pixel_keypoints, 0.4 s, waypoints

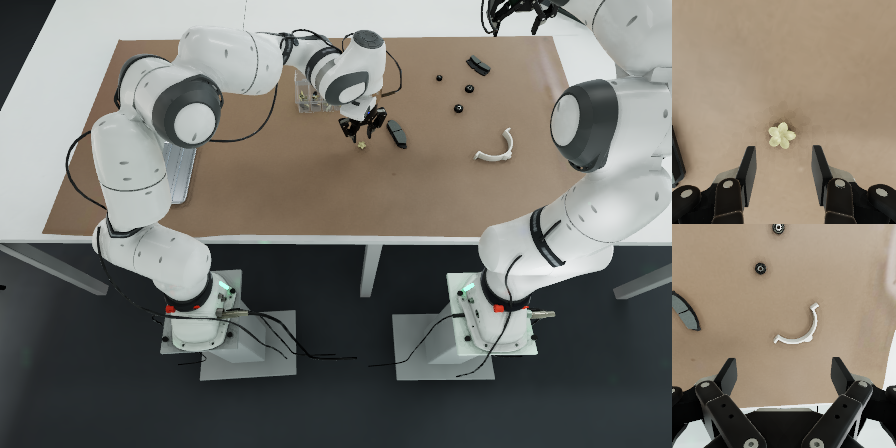R 430 -459 934, 8 49 87, 100 0 -9, 87. L 77 -264 1164, 1 43 90, -95 29 -12, 45. Camera 987, -2 -43 -90

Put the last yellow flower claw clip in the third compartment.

L527341529514385526536376526
